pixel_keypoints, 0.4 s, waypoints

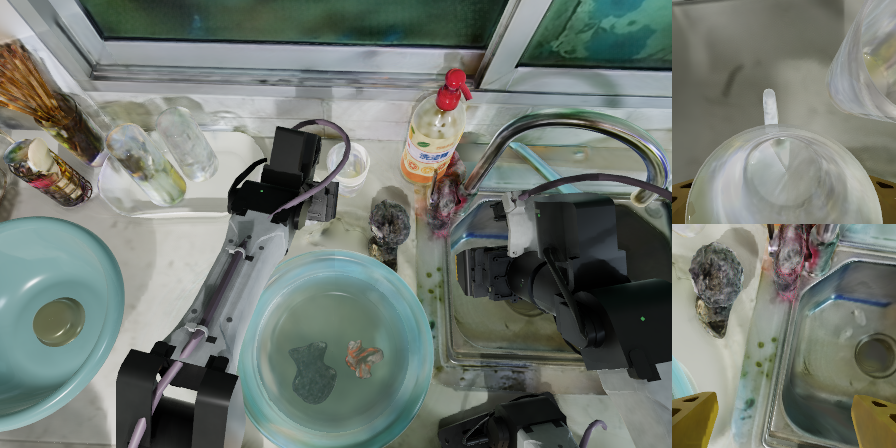R 222 49 595, -9 -12 99, 99 -11 8, 71. L -57 -54 746, 8 -15 98, 99 12 -6, 69. Camera 768, 0 -36 -93

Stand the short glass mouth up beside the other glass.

R710583499632557502692545497 L456472524489467522443460520
